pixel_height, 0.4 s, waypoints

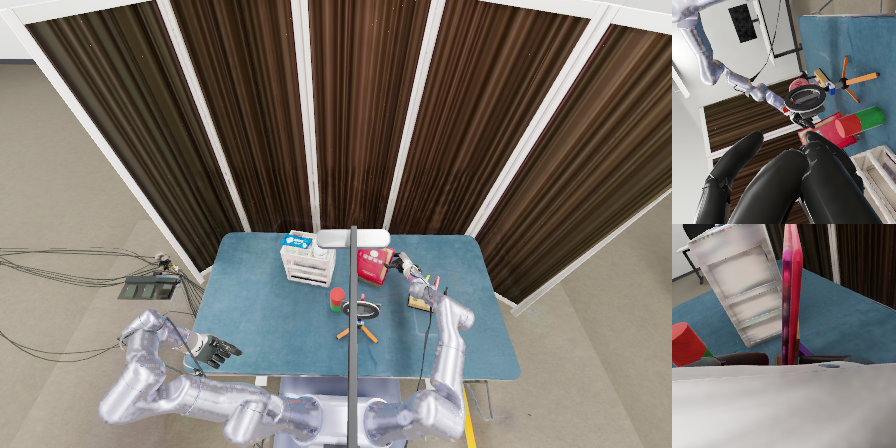R 224 1127 660, -91 30 29, 38 30 88, 24, tips -13 98 111, -31 114 141, -31 74 86, -43 74 67, -58 71 57. L -306 968 235, 98 18 11, -21 95 25, 33, tips 20 95 119, 44 119 142, 34 77 77, 47 83 63, 62 81 51. Camera 1289, 0 79 62, 100 0 0

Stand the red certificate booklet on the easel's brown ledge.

R414264242509491482505t500500499i500500500 L240353321500500500505t500500500i500499500
